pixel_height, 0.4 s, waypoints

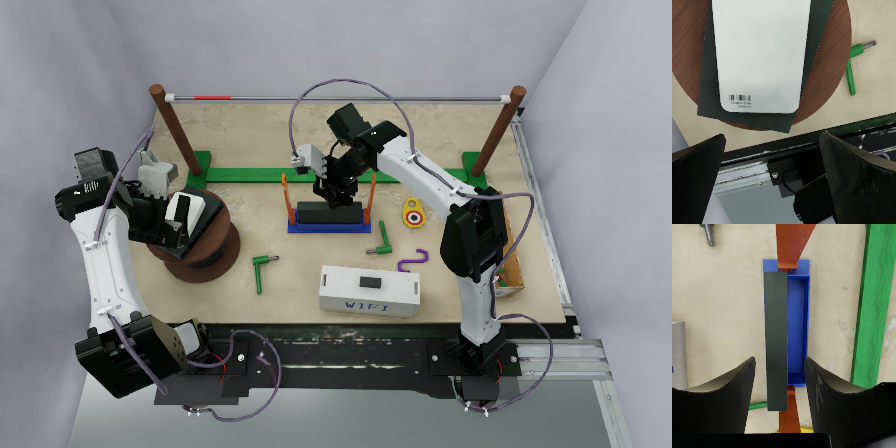R -7 815 515, -58 82 1, 0 -2 100, 44. L -345 759 380, 16 90 40, 97 -7 -24, 87. Camera 957, 1 88 48, 100 -1 0

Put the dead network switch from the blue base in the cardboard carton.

R332198140498500499501 L164228205509504505501
